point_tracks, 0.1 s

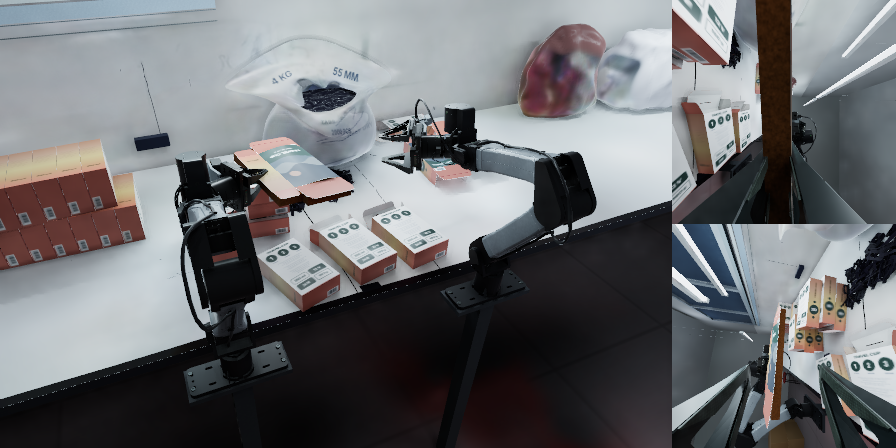R 125 -191 1180, -97 -3 24, 15 70 70, 71. L -169 -109 1082, 66 -37 66, 6 -84 -53, 17. Camera 819, 0 -81 -58
0: (435.3, 147.0, 1.151)
1: (384.7, 132.0, 1.148)
2: (387.5, 161.9, 1.212)
10: (218.7, 193.4, 1.003)
11: (261.7, 168.9, 1.072)
12: (262.0, 183.6, 1.092)

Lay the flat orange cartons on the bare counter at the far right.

0: (435.0, 158.0, 1.141)
1: (385.4, 143.1, 1.120)
2: (384.5, 174.3, 1.172)
10: (249.4, 193.5, 1.012)
11: (292.9, 172.2, 1.077)
12: (293.2, 180.1, 1.088)
